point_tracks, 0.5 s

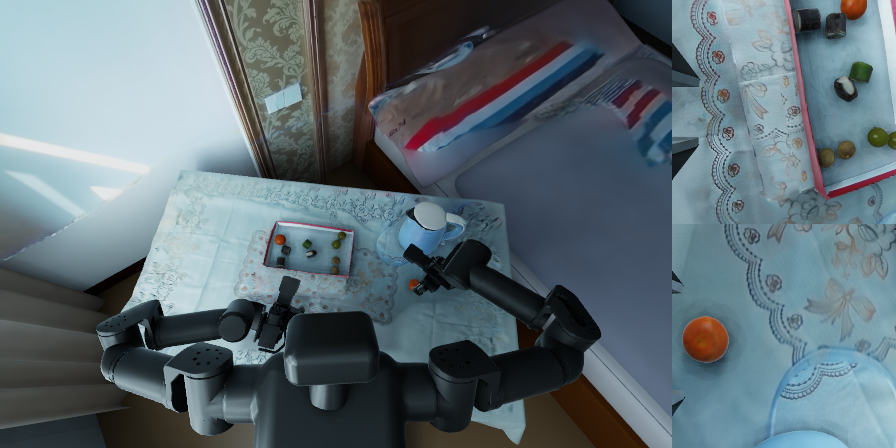R 297 201 1157, -13 32 94, 61 -72 33, 66. L -135 268 1068, 15 1 99, 94 30 -15, 37. Camera 1221, -1 -42 -91
0: (436.0, 276.2, 1.044)
1: (415.2, 292.0, 1.143)
2: (428.4, 272.7, 1.171)
10: (281.9, 318.0, 0.949)
11: (301.8, 311.1, 1.064)
12: (285.3, 305.1, 1.072)

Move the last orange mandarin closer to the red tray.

0: (431.4, 277.5, 1.079)
1: (411.5, 292.9, 1.178)
2: (424.5, 273.9, 1.206)
10: (281.8, 318.2, 0.949)
11: (301.9, 311.4, 1.063)
12: (285.3, 305.3, 1.072)
